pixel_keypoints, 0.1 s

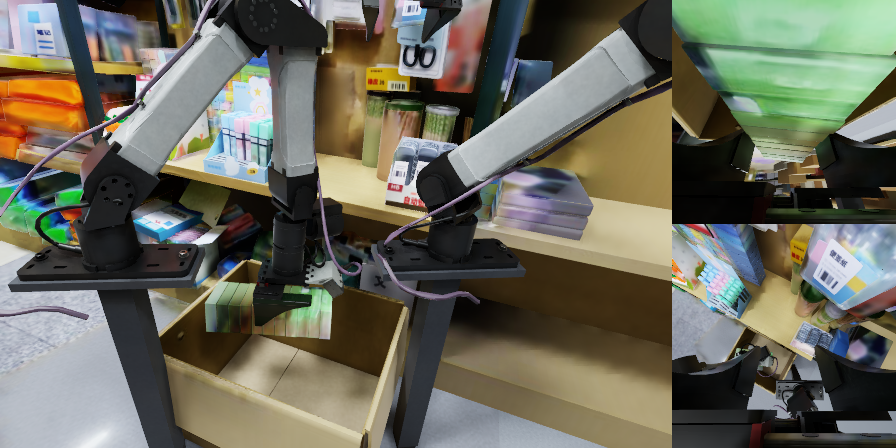R 96 -304 544, -14 10 98, 99 -3 15, 87. L -136 160 678, -11 91 41, 1 41 -91, 82. Camera 285, 5 -89 -46

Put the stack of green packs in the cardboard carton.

R591128500 L440569542438663566444622529
